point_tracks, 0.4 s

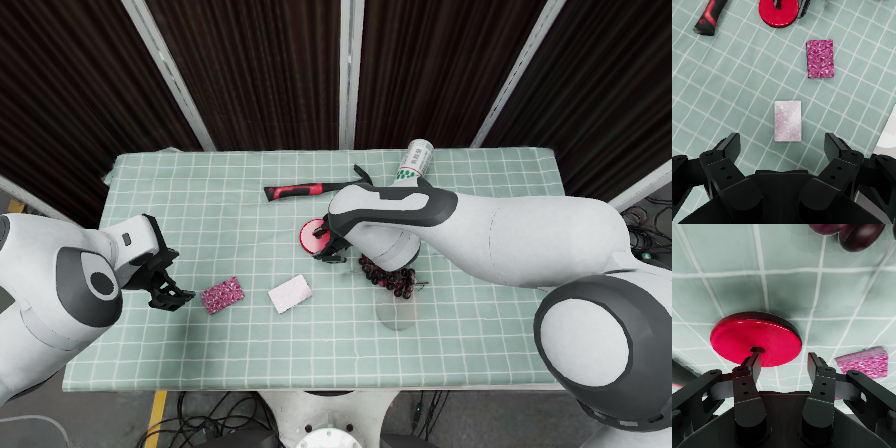R -42 48 924, -64 32 69, 0 91 -42, 49. L -298 99 738, 30 24 92, 48 80 -36, 85. Camera 895, 0 -41 -91
0: (352.2, 228.1, 0.841)
1: (319.0, 230.7, 0.938)
2: (318.4, 257.2, 0.910)
10: (132.3, 266.9, 0.627)
11: (191.0, 298.9, 0.719)
12: (172.6, 252.9, 0.757)

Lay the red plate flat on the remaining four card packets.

0: (352.3, 228.9, 0.846)
1: (319.3, 231.3, 0.943)
2: (318.9, 257.8, 0.915)
10: (132.3, 266.8, 0.627)
11: (191.0, 298.7, 0.718)
12: (172.7, 252.8, 0.756)
